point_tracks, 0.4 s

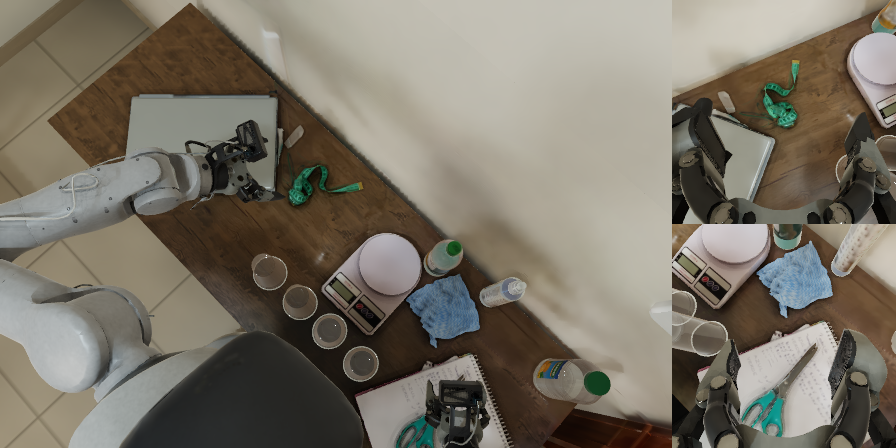R 219 304 1023, 4 -60 80, 100 4 -2, 84. L -125 -107 1078, 77 -14 62, 35 91 -22, 105. Camera 1251, 0 -24 -97
0: (461.6, 444.1, 0.927)
1: (424.8, 384.1, 1.024)
2: (479.9, 386.5, 1.022)
10: (218.5, 175.7, 1.003)
11: (283.4, 198.8, 1.064)
12: (263.1, 142.6, 1.092)

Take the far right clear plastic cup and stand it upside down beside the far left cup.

0: (476.9, 452.1, 0.917)
1: (442.3, 388.1, 1.013)
2: (497.8, 395.1, 1.010)
10: (218.5, 175.7, 1.003)
11: (283.5, 199.0, 1.064)
12: (263.1, 142.5, 1.092)
